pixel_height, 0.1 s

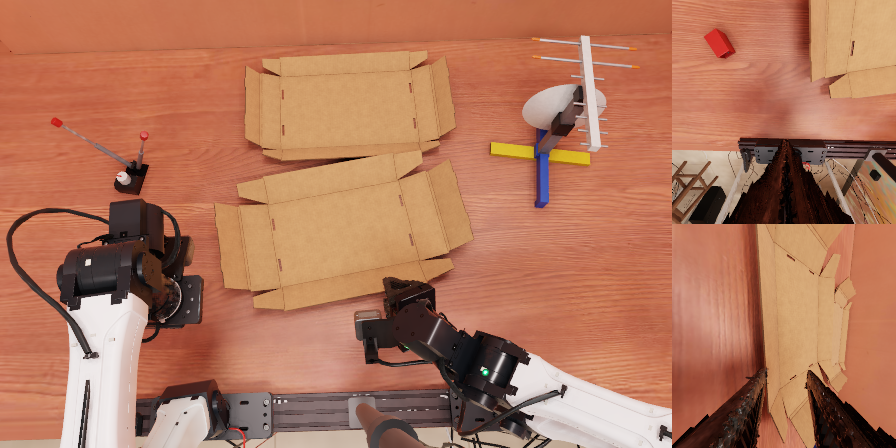R 82 801 153, -42 65 63, -11 -72 68, 38. L -240 720 111, 0 100 -1, 100 0 5, 0. Camera 885, -1 95 33, 100 1 0

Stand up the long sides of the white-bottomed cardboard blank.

R393296040498501495499 L182311164500500500500
